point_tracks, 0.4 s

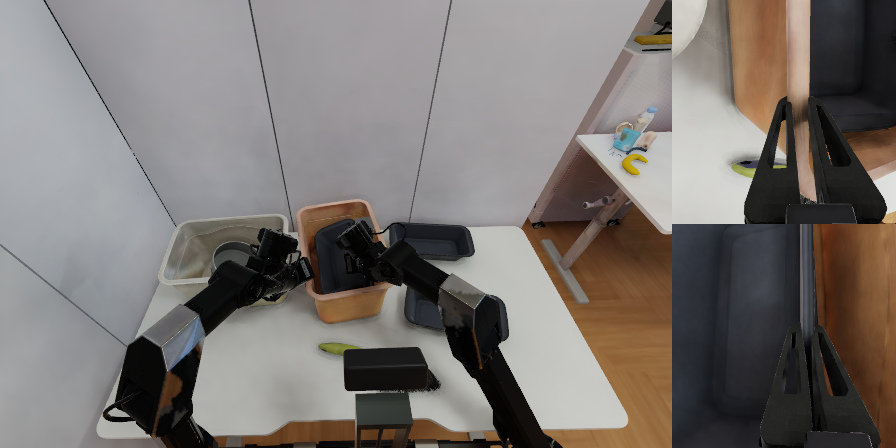R 70 87 836, -6 -2 100, 99 -13 6, 7. L -73 127 763, 39 12 92, 83 -48 -29, 12. Camera 815, -3 -69 -72
0: (370.6, 263.3, 0.716)
1: (357.6, 257.7, 0.835)
2: (367.9, 256.2, 0.837)
10: (278.1, 278.9, 0.653)
11: (311.0, 273.8, 0.759)
12: (300.3, 279.6, 0.768)

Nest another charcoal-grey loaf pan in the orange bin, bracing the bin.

0: (369.8, 263.7, 0.716)
1: (354.5, 258.4, 0.835)
2: (369.9, 256.0, 0.837)
10: (278.0, 278.9, 0.653)
11: (308.9, 275.0, 0.760)
12: (302.3, 278.6, 0.766)
